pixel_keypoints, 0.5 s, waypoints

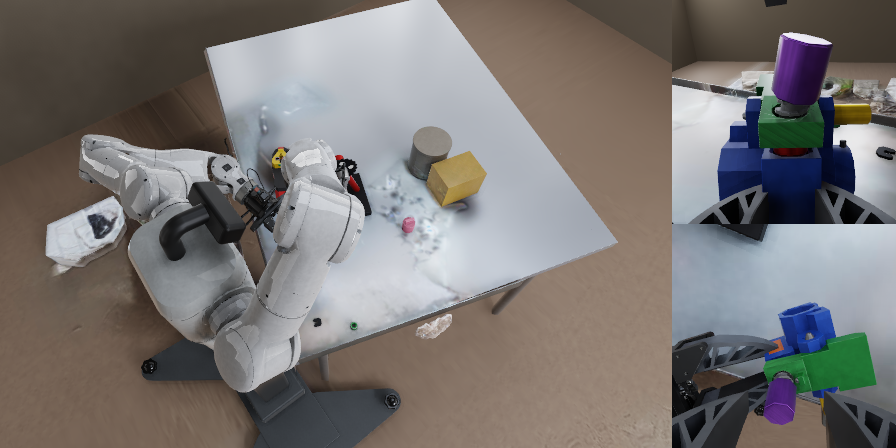R -98 -15 1143, -14 43 89, 57 77 -28, 41. L -121 24 1238, 76 65 -9, -63 69 -36, 25. Camera 1199, 0 -51 -86

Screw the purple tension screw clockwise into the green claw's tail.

R462465500454480502469510501 L426472500455516504460509496
